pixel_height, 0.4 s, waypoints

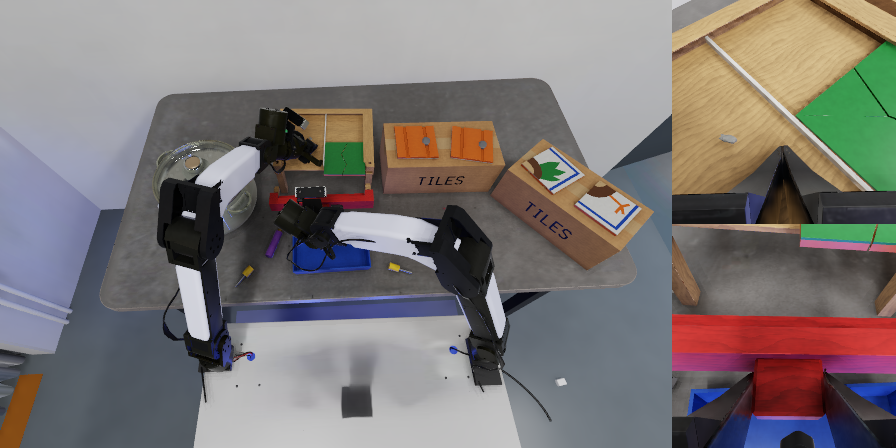R -53 762 446, 1 69 73, 100 -2 1, 40. L -75 732 629, 52 64 57, 74 0 -68, 0. Camera 862, -2 88 47, 100 2 0

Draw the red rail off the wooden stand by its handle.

R321206115507504502460 L313149125498498502501
